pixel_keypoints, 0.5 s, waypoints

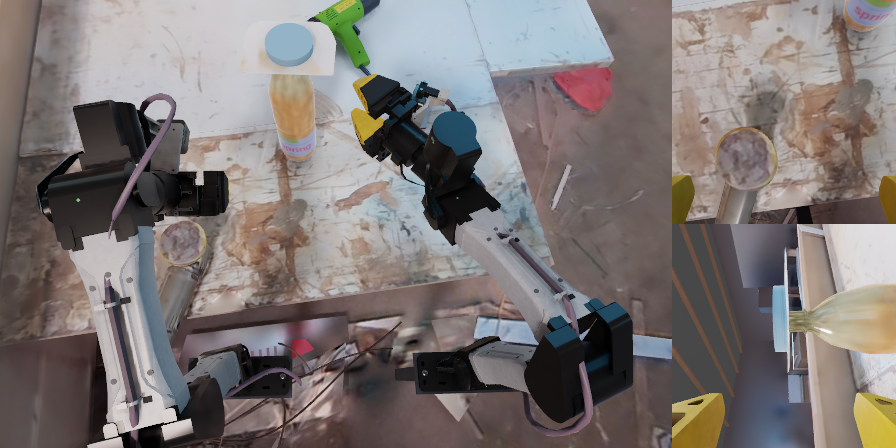R 39 -200 651, -67 -69 27, -1 37 93, 65. L -238 -53 625, -3 -12 99, 100 0 3, 94. Camera 868, 1 -36 -93

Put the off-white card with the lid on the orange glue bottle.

R581390497530292499525344499 L315455500
